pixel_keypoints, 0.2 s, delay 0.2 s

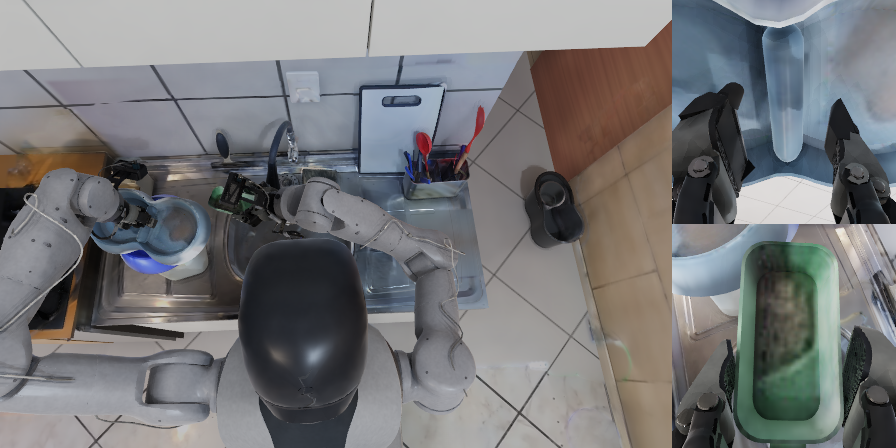R -234 -50 962, -82 -4 57, 25 -93 29, 65. L -477 -7 980, 2 20 98, 98 19 -6, 45. Camera 1237, 0 -31 -95

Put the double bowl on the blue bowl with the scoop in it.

R416476486379490492384463480 L261486452316503458268489462
